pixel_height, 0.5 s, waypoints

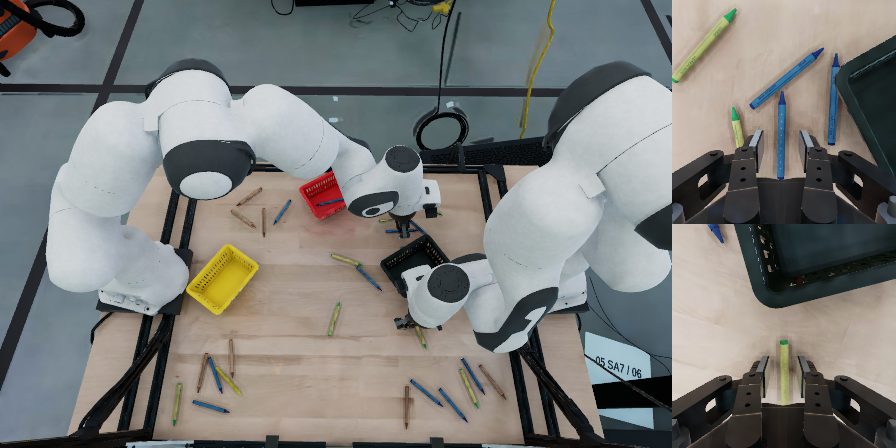R 193 993 206, 0 100 0, 95 0 31, 25. L 175 983 466, 14 99 1, 4 0 -100, 33. Camera 1016, -1 90 44, 100 1 0

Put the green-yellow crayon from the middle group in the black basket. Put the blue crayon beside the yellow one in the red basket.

R417322022500500500501 L403228025500501502501
